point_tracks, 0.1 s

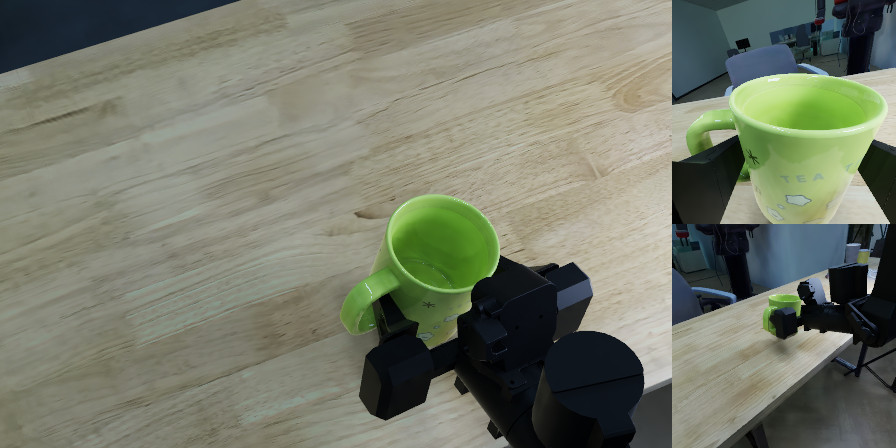R 69 37 696, -49 -66 57, 87 -31 39, 81. Camera 721, 0 -45 -89
0: (518.6, 390.0, 0.627)
1: (369.0, 294.6, 0.677)
2: (476.8, 251.0, 0.716)

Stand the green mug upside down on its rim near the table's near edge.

0: (521.0, 382.7, 0.605)
1: (372.8, 274.3, 0.650)
2: (470.4, 251.9, 0.700)
